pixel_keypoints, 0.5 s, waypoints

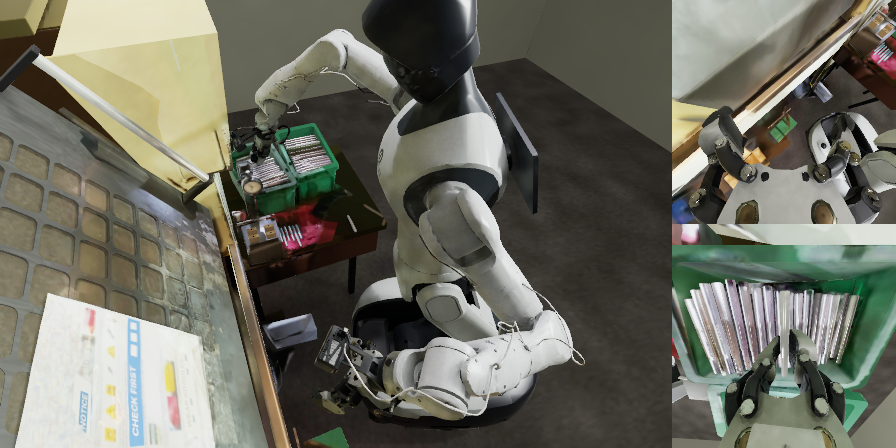R -294 -232 1481, -30 76 58, -50 -64 58, 11. L -12 281 758, -74 18 65, 36 -70 61, 120. Camera 1080, 0 -68 -74

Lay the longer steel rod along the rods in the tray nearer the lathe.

R429369504424413506422409501
